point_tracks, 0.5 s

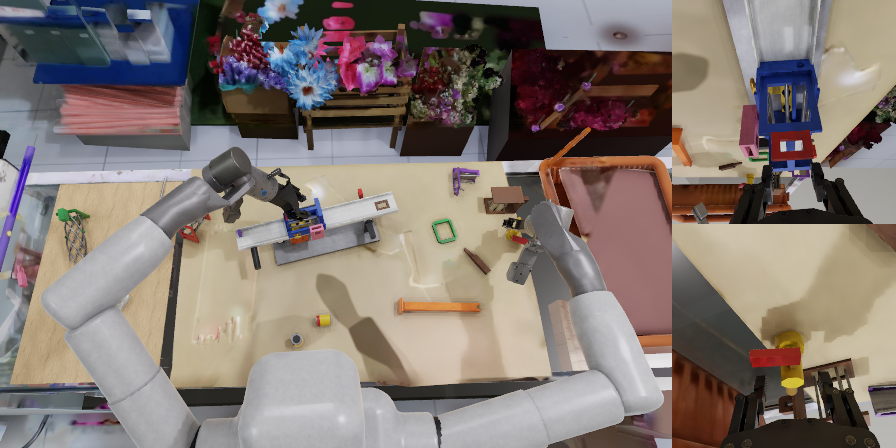R 474 11 1161, 12 3 99, -95 -28 12, 49. L -76 -41 1049, 49 23 84, -26 -88 39, 37. Camera 1125, -1 -40 -92
0: (533.6, 227.2, 1.042)
1: (532.0, 231.9, 1.157)
2: (505.5, 224.5, 1.165)
10: (272.4, 191.8, 0.947)
11: (300.6, 196.2, 1.060)
12: (306.3, 217.2, 1.038)

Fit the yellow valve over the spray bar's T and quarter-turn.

0: (532.2, 229.1, 1.050)
1: (530.8, 233.7, 1.165)
2: (504.7, 226.4, 1.173)
10: (272.3, 191.9, 0.947)
11: (300.5, 196.2, 1.059)
12: (306.2, 217.2, 1.038)
